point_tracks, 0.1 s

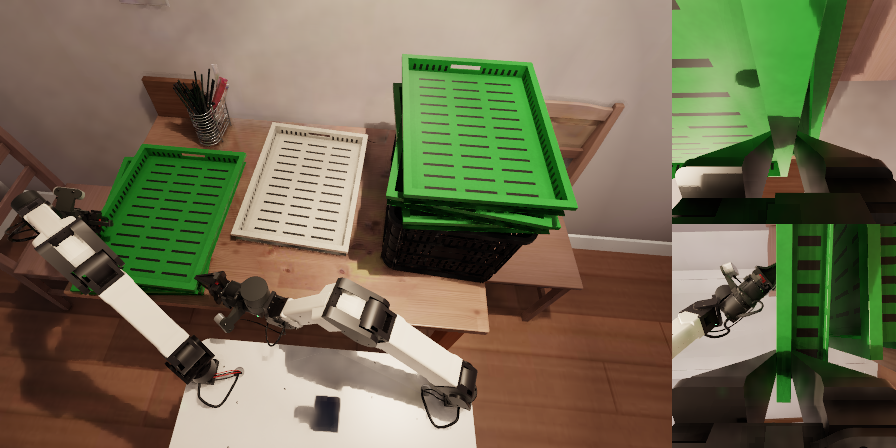R -342 139 962, -93 -31 22, 1 57 82, 11. L -661 -13 1075, 8 -9 99, -99 -11 7, 16. Camera 1004, 2 -54 -84
0: (241.6, 295.6, 0.935)
1: (198.3, 276.2, 0.950)
2: (202.0, 281.8, 0.975)
10: (67.9, 223.2, 0.956)
11: (94.9, 218.7, 1.077)
12: (107.2, 220.1, 1.074)

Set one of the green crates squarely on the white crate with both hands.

0: (254.6, 298.1, 0.931)
1: (211.9, 278.0, 0.949)
2: (214.0, 281.4, 0.966)
10: (81.1, 220.7, 0.950)
11: (109.8, 215.6, 1.070)
12: (116.6, 216.6, 1.068)
